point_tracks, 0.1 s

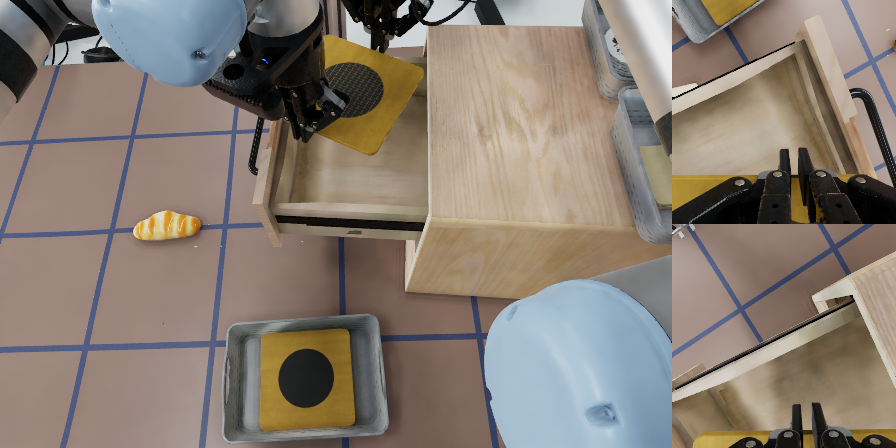R 63 -260 612, 5 42 91, 87 42 -25, 10. L -43 -121 554, 5 43 90, -87 -42 25, 10. Camera 807, -5 -42 -91
0: (384.3, -40.6, 0.503)
1: (370.6, 38.4, 0.616)
2: (389.7, 45.2, 0.608)
10: (289.6, 58.0, 0.445)
11: (293.1, 126.1, 0.557)
12: (312.9, 134.6, 0.550)

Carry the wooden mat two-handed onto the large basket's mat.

0: (385.5, -41.6, 0.498)
1: (371.5, 37.9, 0.610)
2: (390.5, 45.4, 0.603)
10: (285.5, 52.4, 0.442)
11: (290.6, 120.9, 0.555)
12: (310.3, 130.2, 0.547)
